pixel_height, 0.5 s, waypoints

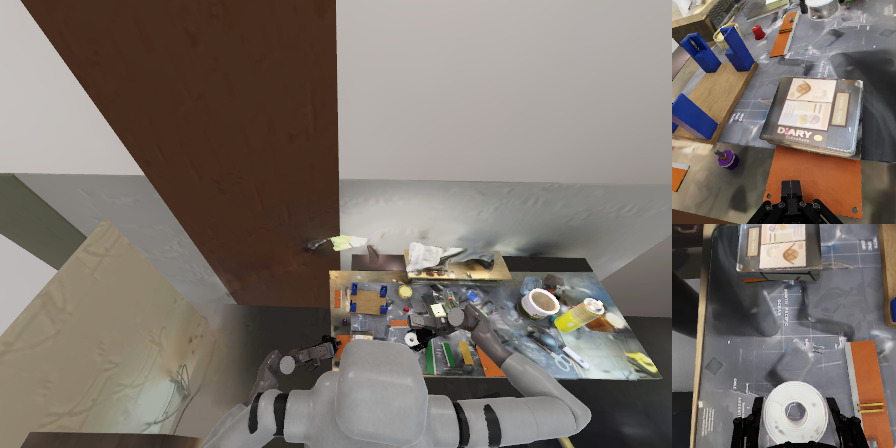R 302 1149 354, -53 85 -2, 6 6 100, 57. L 1 1168 349, 79 47 39, 25 33 -91, 0. Camera 1197, -1 76 65, 100 1 0

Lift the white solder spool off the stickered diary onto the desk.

R417342023499501500459 L339343029500500500500
